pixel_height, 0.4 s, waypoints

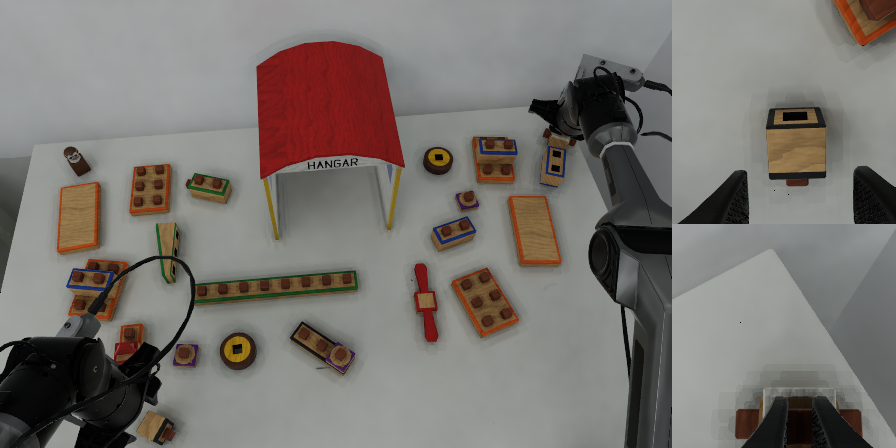R 408 720 624, 23 84 50, 91 -1 -42, 13. L -247 689 127, 0 100 -1, 40 1 92, 44. Camera 772, 0 86 51, 100 0 0

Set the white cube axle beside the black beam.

R561151139486493501487 L137417083500500500501
